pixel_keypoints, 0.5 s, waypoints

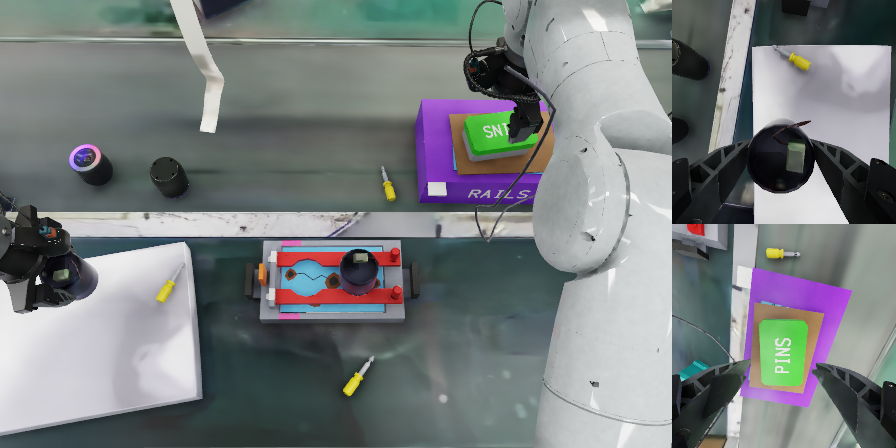R 273 -174 812, 8 37 93, -16 -91 38, 79. L -404 77 771, 17 35 92, 17 91 -38, 62. Camera 859, 1 -38 -92

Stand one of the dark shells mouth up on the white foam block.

R691263500679376500661300500 L179550540235617537237552531
